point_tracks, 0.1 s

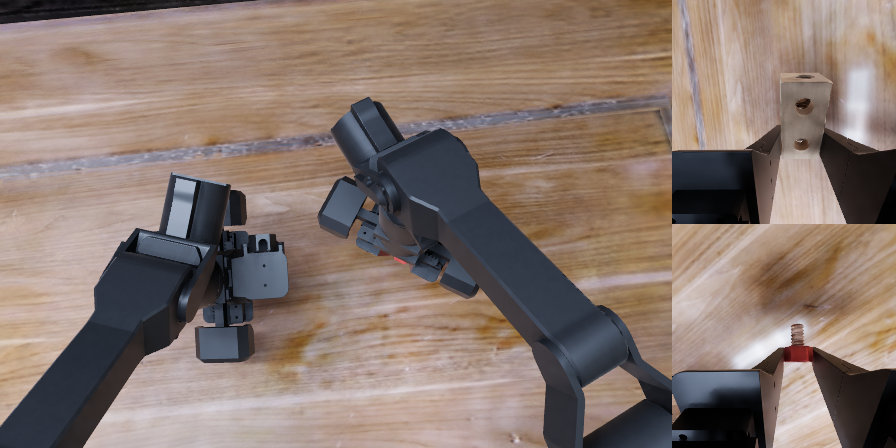R 77 35 726, 6 30 95, 89 43 -18, 21. L -114 59 746, 20 1 98, 6 100 -3, 25. Camera 766, -1 -38 -92
0: (406.7, 223.5, 0.612)
1: (385.7, 246.0, 0.730)
2: (416.7, 260.9, 0.723)
10: (201.9, 279.5, 0.629)
11: (243.5, 290.6, 0.746)
12: (241.3, 253.6, 0.747)

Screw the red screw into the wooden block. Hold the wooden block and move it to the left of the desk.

0: (409.5, 227.9, 0.603)
1: (393.1, 256.1, 0.718)
2: (409.0, 262.4, 0.715)
10: (201.6, 289.4, 0.624)
11: (248.2, 282.8, 0.741)
12: (247.0, 266.4, 0.740)
